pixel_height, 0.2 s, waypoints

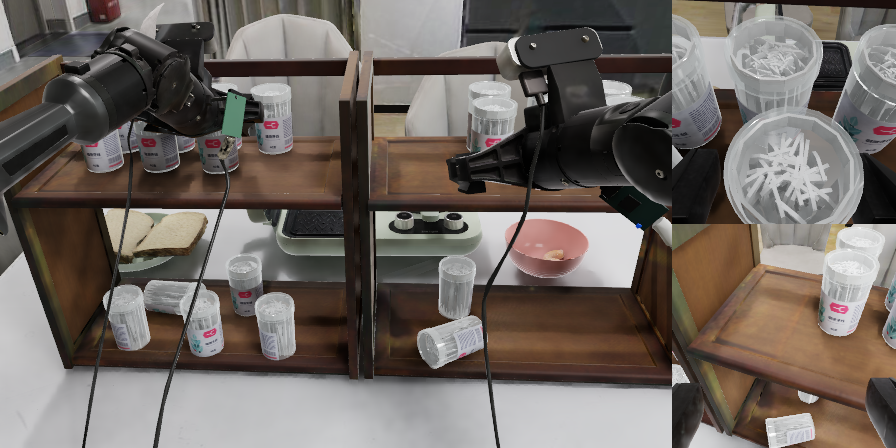R 154 249 542, -25 44 86, 96 -1 28, 83. L -163 281 731, 7 58 81, 100 0 -8, 59. Camera 604, -2 50 86, 100 3 0

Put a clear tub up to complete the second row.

R508158356500500500501 L203123342499501499501
